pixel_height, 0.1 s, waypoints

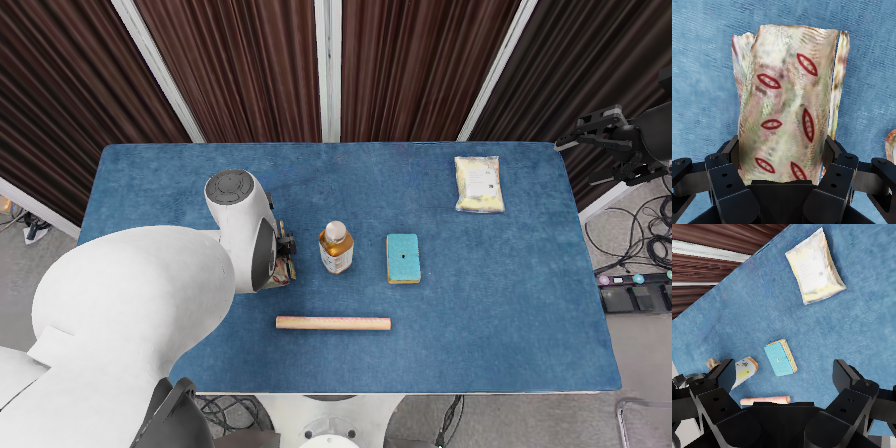R 387 563 348, -48 87 16, 78 50 -38, 85. L -154 833 267, 0 100 -3, 97 0 26, 67. Camera 883, -1 92 39, 100 1 0

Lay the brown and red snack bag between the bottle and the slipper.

R577162320500500500499 L268260038503499501500
